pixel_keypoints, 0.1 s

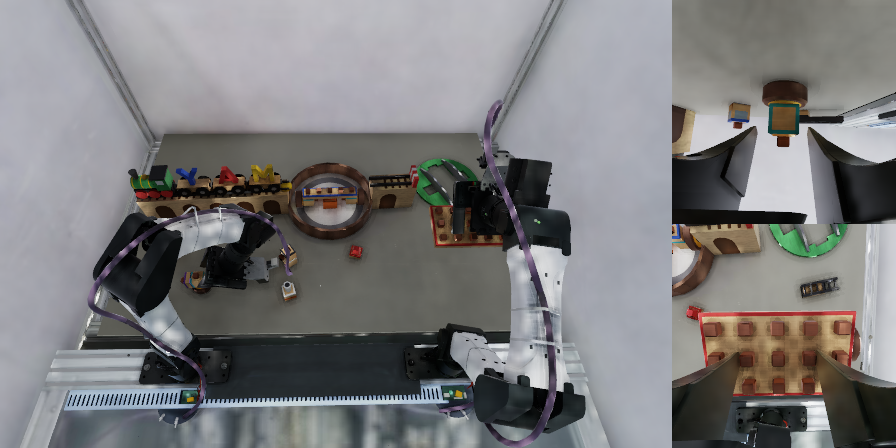R 290 -11 765, -3 -21 98, 100 -2 3, 78. L -330 130 918, -51 50 70, 9 84 -53, 50. Camera 902, 2 -54 -84

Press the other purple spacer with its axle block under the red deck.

R662512500622493501649492499 L383548510368598508372556512
